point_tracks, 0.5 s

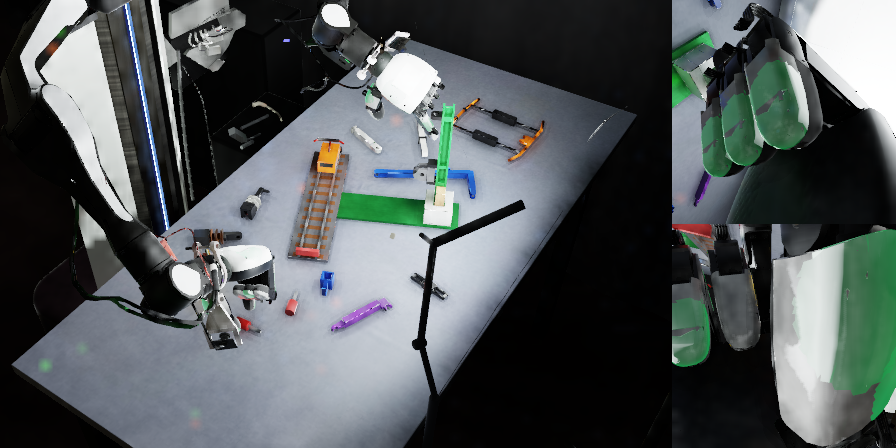R -155 148 1289, -22 59 77, -49 62 -61, 29, tips 34 99 73, 35 46 78, 22 75 8, 38 73 -4, 53 71 -16. L 137 -196 1499, 1 72 70, 83 38 -40, 95, tips 20 -133 80, 21 -12 85, 19 -74 16, 36 -73 4, 52 -73 -7. Camera 1044, 0 -71 -70
0: (251.9, 274.0, 1.196)
1: (250.2, 303.7, 1.304)
2: (233.5, 324.1, 1.274)
3: (0.034, 0.099, 0.073)
4: (0.035, 0.046, 0.078)
5: (0.022, 0.075, 0.008)
6: (0.038, 0.073, -0.004)
7: (0.053, 0.071, -0.016)
10: (411.3, 67.8, 1.415)
11: (434.0, 131.5, 1.476)
12: (381.7, 111.7, 1.521)
13: (0.020, -0.133, 0.080)
14: (0.021, -0.012, 0.085)
15: (0.019, -0.074, 0.016)
16: (0.036, -0.073, 0.004)
17: (0.052, -0.073, -0.007)

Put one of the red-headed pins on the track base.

0: (250.8, 281.2, 1.211)
1: (249.9, 308.8, 1.321)
2: (231.6, 331.3, 1.287)
3: (0.034, 0.099, 0.072)
4: (0.035, 0.046, 0.077)
10: (411.2, 67.7, 1.415)
11: (433.9, 131.5, 1.475)
12: (381.6, 111.6, 1.521)
